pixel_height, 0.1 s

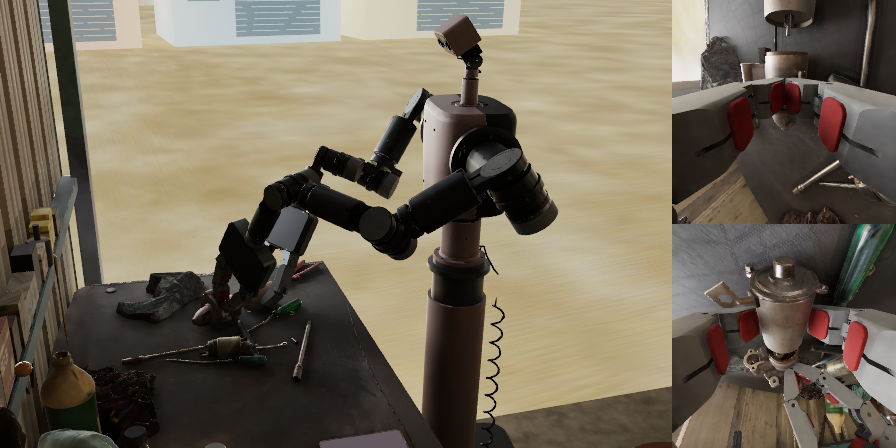R -208 828 1689, -40 85 -35, 66 1 -75, 45. L -285 798 1599, -38 82 43, 55 58 -60, 11. Base. Camera 856, 0 34 94, 100 0 0

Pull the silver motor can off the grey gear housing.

R258299027500500500484 L222305057499499500499 B500500500
